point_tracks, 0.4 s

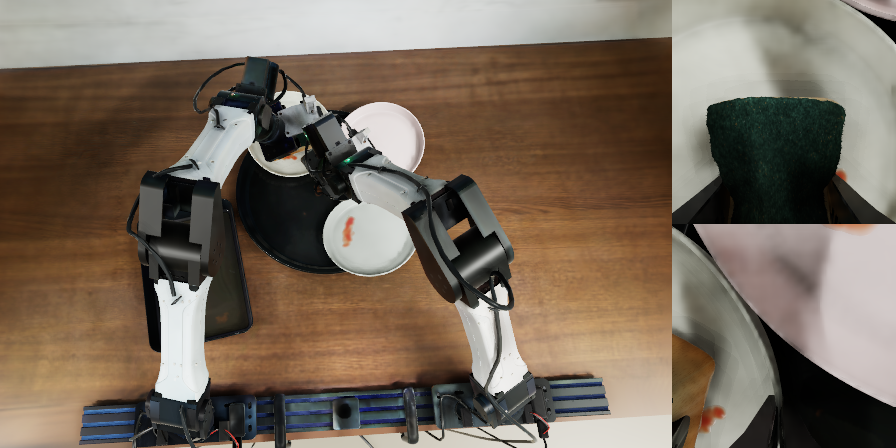R -33 -118 1016, -26 -15 95, 58 76 28, 3. L -96 -171 1012, 27 2 96, 37 92 -13, 45. Camera 929, 0 -36 -93
0: (334.8, 168.7, 0.902)
1: (316.4, 161.4, 1.013)
2: (323.1, 170.4, 1.020)
10: (264.7, 127.3, 0.897)
11: (294.6, 154.1, 1.008)
12: (283.2, 125.4, 1.016)

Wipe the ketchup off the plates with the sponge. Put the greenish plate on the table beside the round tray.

0: (334.8, 168.7, 0.902)
1: (316.8, 162.0, 1.014)
2: (322.7, 169.8, 1.019)
10: (253.4, 128.3, 0.912)
11: (281.6, 144.7, 1.025)
12: (278.2, 135.9, 1.028)
